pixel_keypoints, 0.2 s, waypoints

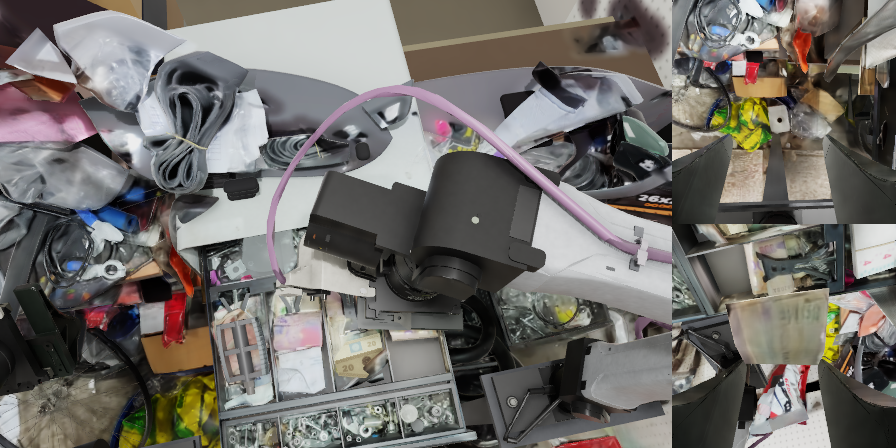R 102 69 572, -6 27 96, 2 -96 28, 54. L -326 116 582, -7 -43 90, 98 -19 -1, 68. Camera 1916, -4 -37 -93

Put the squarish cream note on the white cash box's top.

R596445523574543521570462516 L152779501248646500166669500
